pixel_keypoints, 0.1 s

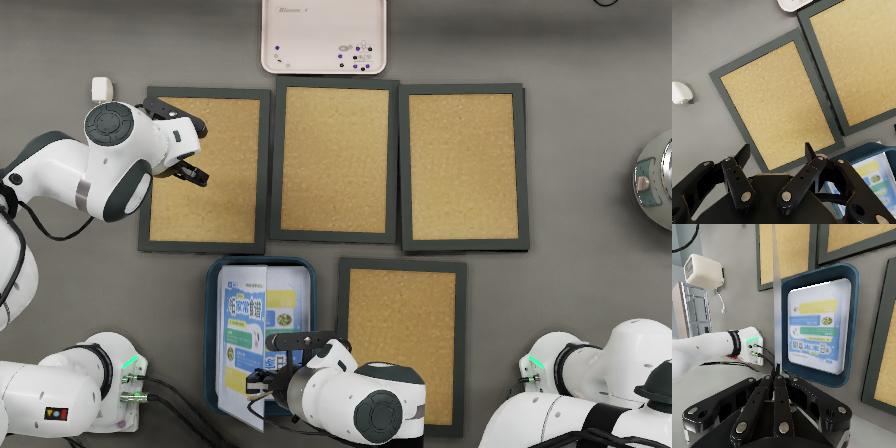R -142 281 983, -57 8 82, 82 6 57, 2. L -328 -112 1107, 0 9 100, 90 43 -3, 89. Camera 1267, 0 -9 -100

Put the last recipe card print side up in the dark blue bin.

R458741499421726500430724497 L327403500367436500323405500
